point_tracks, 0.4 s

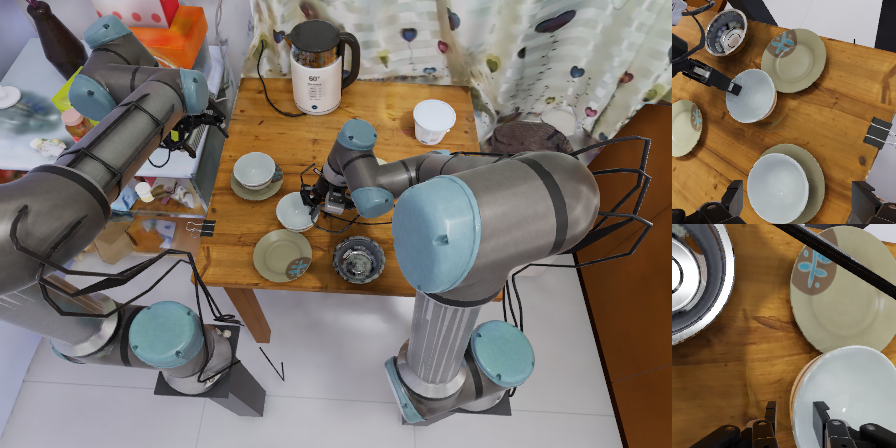R -46 -34 1088, -30 47 83, -95 -20 -23, 33. L -294 -185 979, 40 53 75, -86 49 11, 87. Camera 981, 1 -51 -86
0: (331.9, 186.3, 0.989)
1: (328.4, 213.3, 1.095)
2: (308.8, 209.2, 1.082)
10: (176.5, 108.6, 0.889)
11: (192.7, 157.5, 0.985)
12: (230.4, 134.1, 0.973)

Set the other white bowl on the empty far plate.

0: (331.2, 187.7, 0.994)
1: (327.7, 214.4, 1.099)
2: (308.4, 210.4, 1.087)
10: (176.5, 108.5, 0.889)
11: (192.7, 157.5, 0.985)
12: (230.4, 134.0, 0.973)
